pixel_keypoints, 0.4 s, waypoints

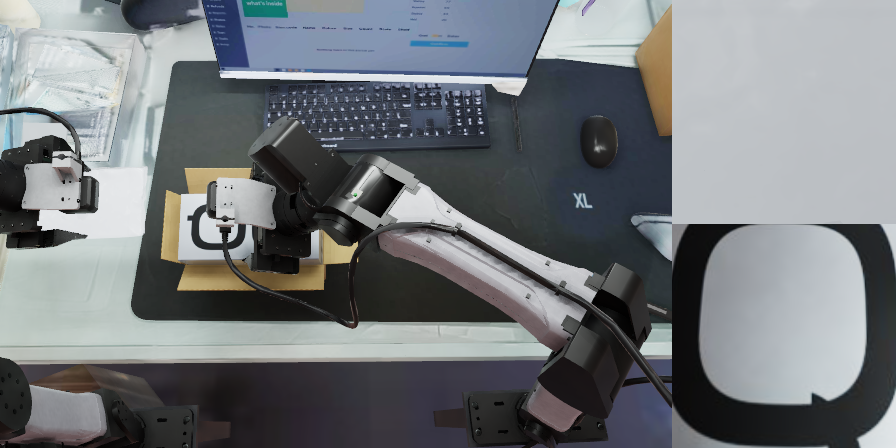R -111 3 713, -61 17 77, -1 -98 21, 92. L -341 -28 705, 40 15 91, 1 99 -17, 88. Camera 865, 1 -35 -94

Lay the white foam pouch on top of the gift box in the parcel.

R473456545420533530421461530 L157438501242522502248415499
